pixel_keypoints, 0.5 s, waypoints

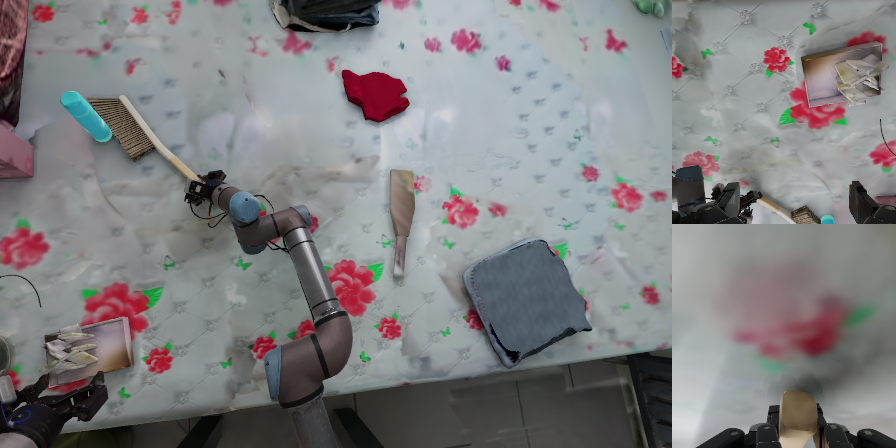R -447 -136 1239, -68 -31 66, -61 74 -28, 28. L -483 283 708, -14 -25 96, -99 0 -15, 88. Camera 1242, 14 -25 -96

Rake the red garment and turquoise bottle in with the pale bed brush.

R368459489353443486348449492
